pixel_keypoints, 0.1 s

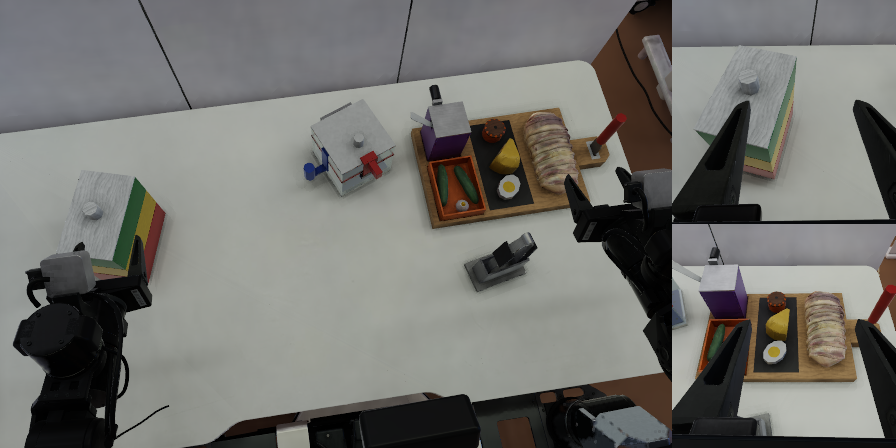R 347 -59 733, -14 -77 62, 99 -13 5, 69. L -289 32 702, -13 -77 63, 99 -13 5, 69. Camera 922, 0 -33 -95

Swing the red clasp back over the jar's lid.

done
